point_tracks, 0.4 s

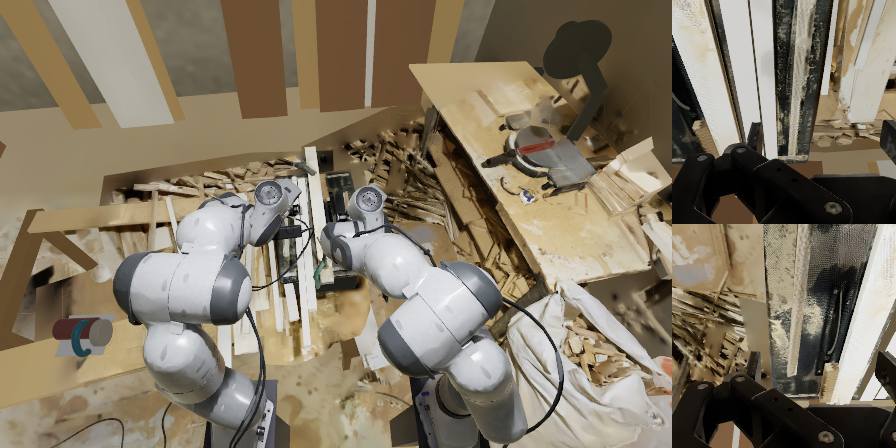R 64 -11 1258, -6 15 99, -99 9 -7, 88. L -190 -27 1271, -6 15 99, -99 10 -8, 88. Camera 1461, 0 -54 -84
0: (359.0, 214.6, 1.139)
1: (370.3, 219.3, 1.262)
2: (339.1, 222.3, 1.254)
10: (277.5, 209.4, 1.153)
11: (265.1, 217.6, 1.267)
12: (296.4, 214.5, 1.276)

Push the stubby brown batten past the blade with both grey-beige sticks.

0: (359.1, 215.1, 1.140)
1: (370.4, 219.8, 1.263)
2: (339.2, 222.8, 1.255)
10: (277.5, 209.1, 1.153)
11: (265.1, 217.4, 1.267)
12: (296.4, 214.3, 1.275)
